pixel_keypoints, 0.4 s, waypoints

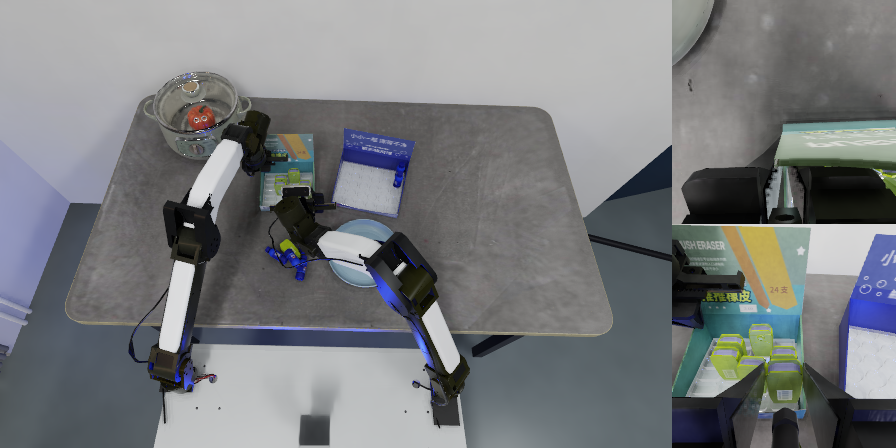R -86 -88 1055, -4 -61 79, 100 -2 3, 31. L -214 -159 1126, -2 14 99, 100 -1 2, 2. Camera 981, 2 -47 -88

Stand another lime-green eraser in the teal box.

R468488504462451507476451507 L418397500427417500423417500
